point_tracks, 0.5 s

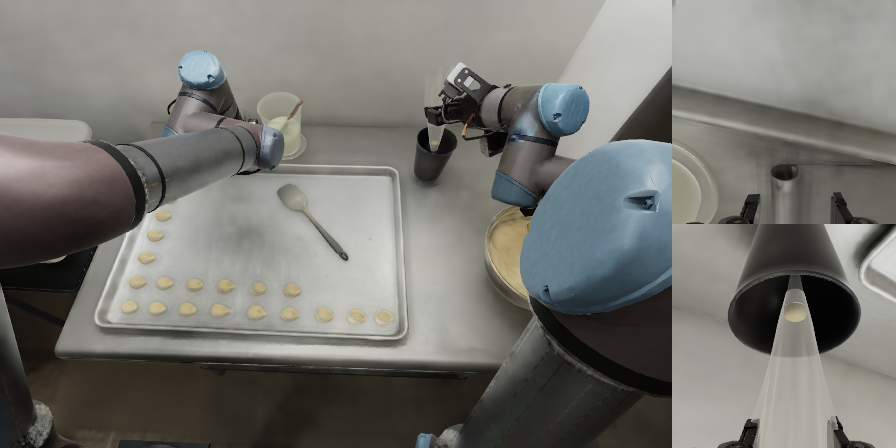R 229 -261 804, -37 -30 88, -89 40 -24, 47. L -262 -212 944, -6 21 98, -98 15 -9, 50. Camera 752, -1 -53 -85
0: (476.0, 108.9, 0.698)
1: (449.9, 103.2, 0.812)
2: (425.4, 112.8, 0.796)
10: (225.9, 121.5, 0.827)
11: (223.5, 145.3, 0.941)
12: (250.3, 141.8, 0.947)

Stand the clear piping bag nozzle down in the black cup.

0: (471.5, 127.2, 0.731)
1: (446.9, 119.3, 0.844)
2: (423.4, 128.8, 0.828)
10: (226.0, 121.5, 0.827)
11: (223.5, 145.3, 0.941)
12: (250.3, 141.8, 0.947)
